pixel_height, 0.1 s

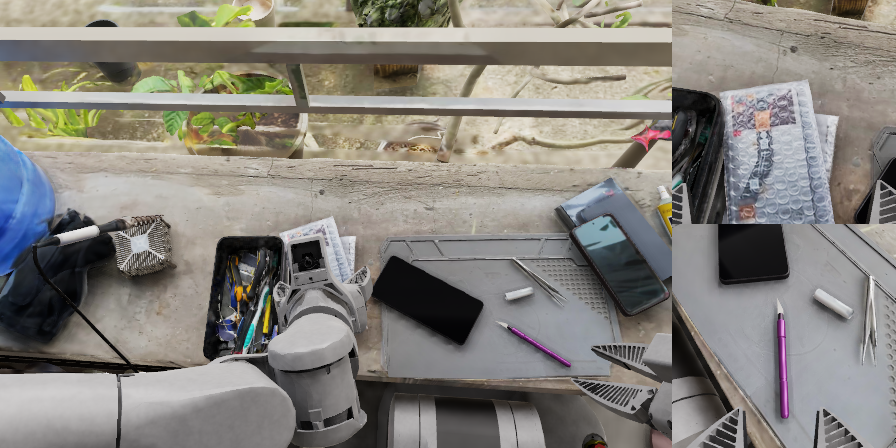R 285 767 86, -39 87 30, 61 0 79, 44. L -79 741 208, -8 87 49, 99 0 16, 112. Camera 834, -8 93 37, 100 8 0

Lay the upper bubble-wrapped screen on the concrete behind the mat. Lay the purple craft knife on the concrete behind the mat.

R578358060500499501501 L325286078500495500494
